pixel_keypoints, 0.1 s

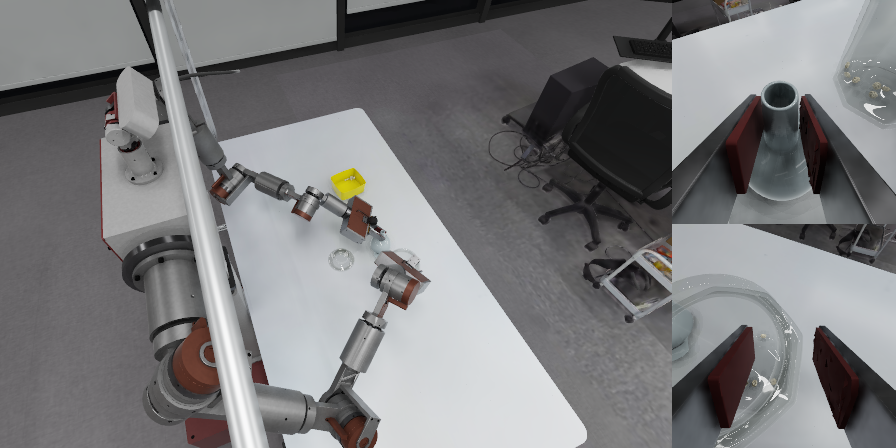R 250 146 1185, 47 5 88, 71 57 -42, 35. L 165 40 1340, 80 48 36, -22 79 -58, 21. Camera 1180, 0 -59 -81

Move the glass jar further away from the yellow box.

R566569495572560494583573497 L520493503543529496546506508
